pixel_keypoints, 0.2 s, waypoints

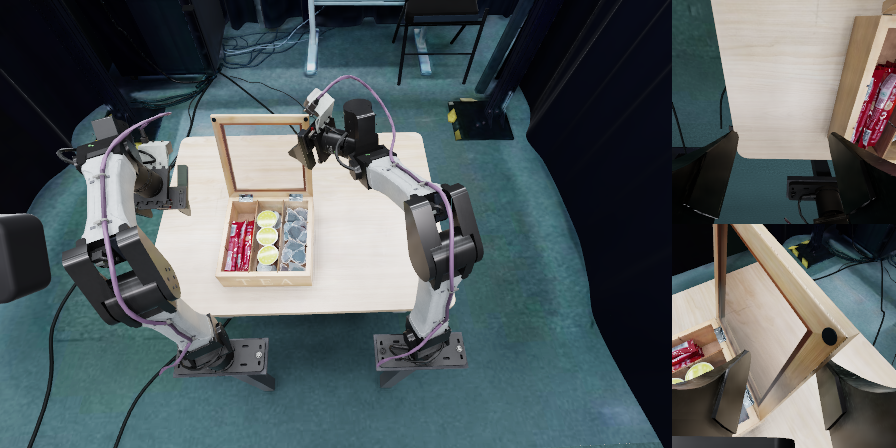R -88 -197 856, -85 -31 41, 49 -74 45, 63. L -394 -32 822, -1 18 98, 100 -5 2, 87. Camera 866, 0 -50 -87

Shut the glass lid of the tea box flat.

R510412450458415459472376440 L306461500358479500310482500
